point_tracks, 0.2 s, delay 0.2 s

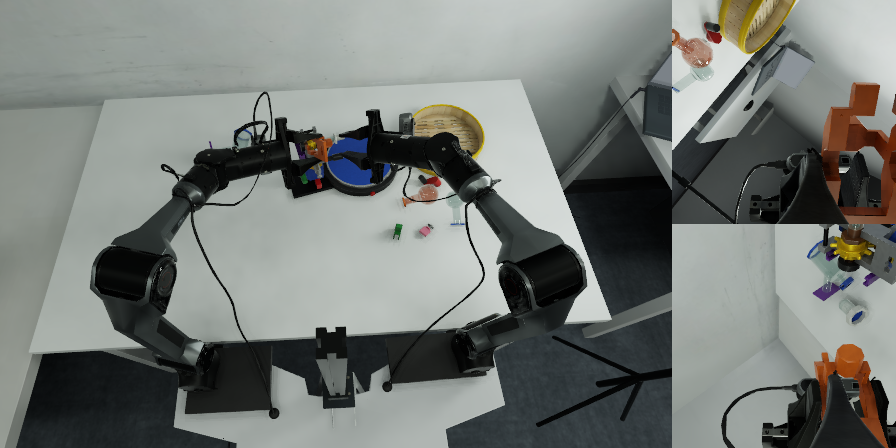R 24 -166 811, -76 -21 61, 10 90 42, 34. L -41 -162 819, 88 -27 39, -9 -90 -43, 41. Camera 924, -1 -46 -89
0: (396.6, 149.6, 0.737)
1: (346.3, 131.6, 0.799)
2: (348.4, 157.0, 0.822)
10: (262.4, 159.0, 0.772)
11: (315.0, 132.8, 0.806)
12: (318.2, 161.3, 0.832)

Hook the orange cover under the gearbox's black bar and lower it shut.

0: (386.8, 148.0, 0.752)
1: (338.2, 130.3, 0.814)
2: (340.5, 155.6, 0.837)
10: (262.4, 158.9, 0.772)
11: (315.4, 136.1, 0.808)
12: (317.8, 158.0, 0.828)
